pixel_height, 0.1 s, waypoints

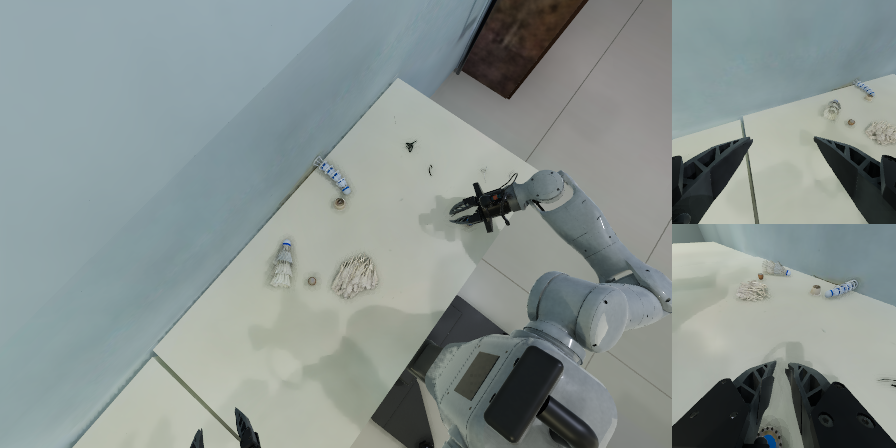R 359 983 292, -78 61 -13, -17 0 99, 18. L -247 799 -221, -38 59 71, 88 -1 47, 79. Camera 1045, 0 96 26, 100 0 0

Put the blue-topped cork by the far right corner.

R470216060500502500527
